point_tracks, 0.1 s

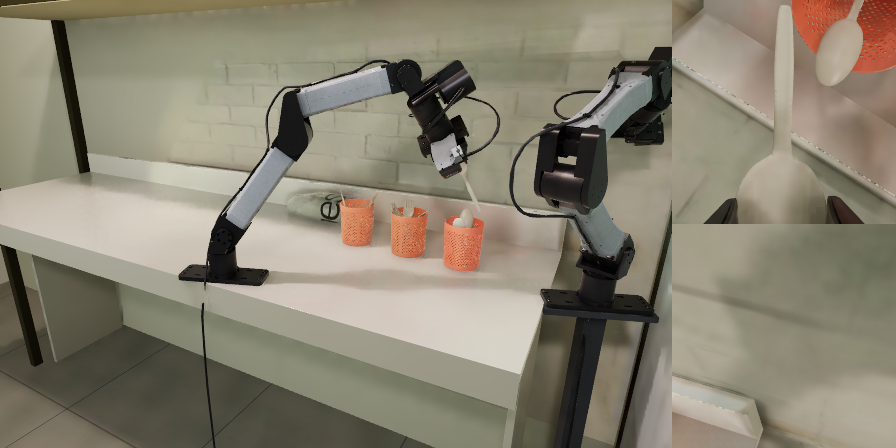R 607 -185 1045, 16 23 96, 98 6 -18, 98. L 269 -138 1054, 54 58 61, -84 41 35, 31. Camera 478, -1 -94 -33
0: (636.4, 115.3, 0.930)
1: (583.0, 138.9, 1.055)
2: (641.2, 140.6, 1.034)
10: (434.8, 123.5, 0.981)
11: (446.4, 167.0, 1.063)
12: (467.8, 156.4, 1.045)

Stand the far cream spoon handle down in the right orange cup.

0: (636.3, 115.3, 0.930)
1: (582.9, 138.9, 1.055)
2: (641.2, 140.6, 1.034)
10: (436.5, 127.9, 0.990)
11: (450.7, 164.7, 1.077)
12: (459.4, 162.2, 1.068)
